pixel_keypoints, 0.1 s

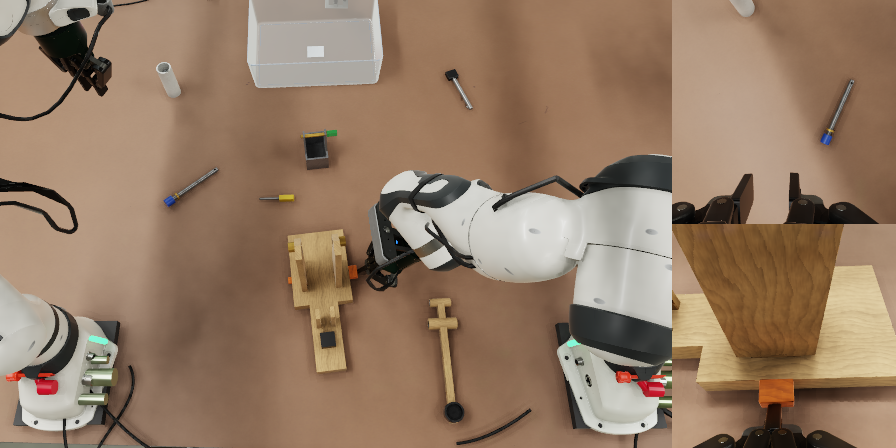R 60 102 1201, -61 41 68, -12 -89 43, 0. L -449 -256 1031, 2 42 91, 91 38 -19, 30. Camera 1154, -1 -42 -91

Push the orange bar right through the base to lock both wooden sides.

R562539502525576503524563502 L230225500270300501250289500
